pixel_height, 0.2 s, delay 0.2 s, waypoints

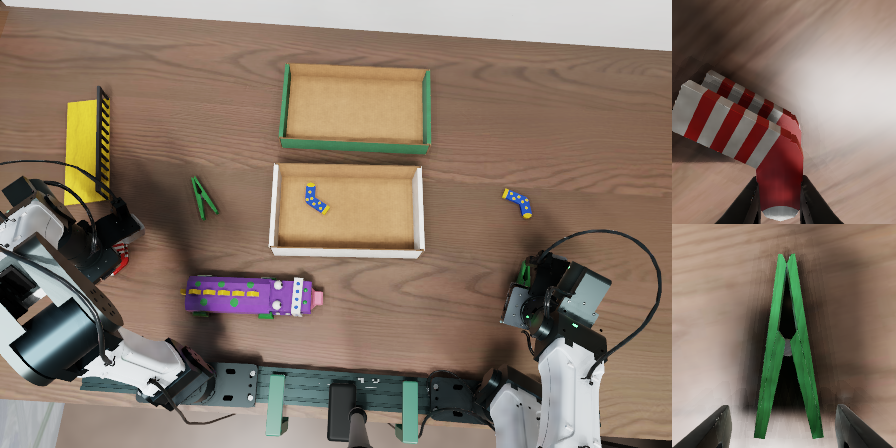R 350 894 150, 10 91 40, 97 1 -25, 48. L -410 894 213, 0 100 -1, 71 -1 -70, 18. Camera 925, 1 95 31, 100 -1 0

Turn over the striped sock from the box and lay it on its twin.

R523302019500499500501 L111266019500500500482
